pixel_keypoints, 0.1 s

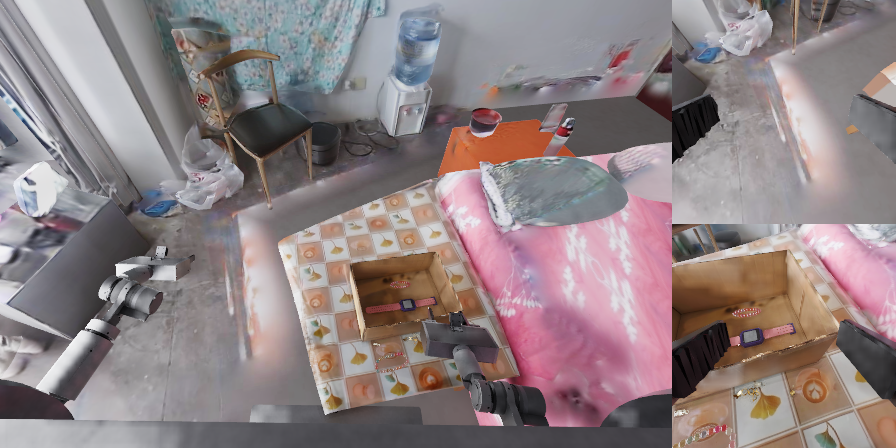R 312 258 912, 10 -26 96, 99 8 -8, 79. L -520 111 1042, 1 -13 99, 100 3 -1, 96. Base. Camera 1046, 0 -64 -77

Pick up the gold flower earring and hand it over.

R620698520595652517626659515 L321565500 B500500499
